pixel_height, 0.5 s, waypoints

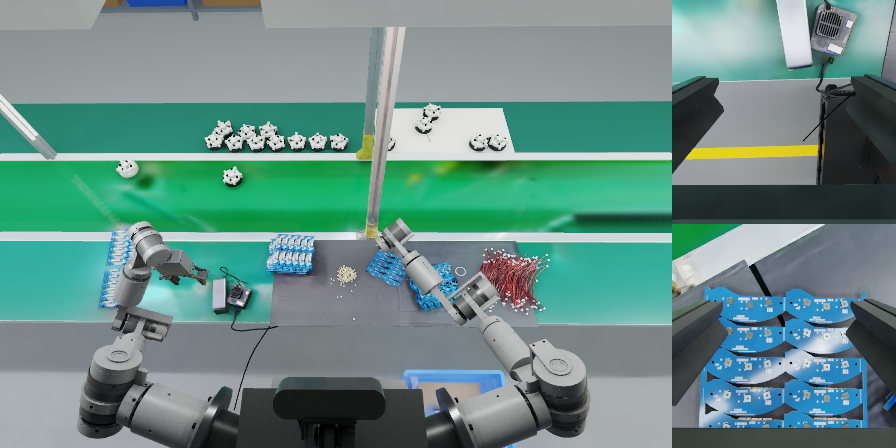R 222 1406 708, 26 88 39, 86 -3 -51, 72. L -486 1192 486, 2 100 2, 100 -2 -3, 74. Camera 1463, -1 86 51, 100 1 0

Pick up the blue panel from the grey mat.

R402245037501495501503 L191282270500500500500
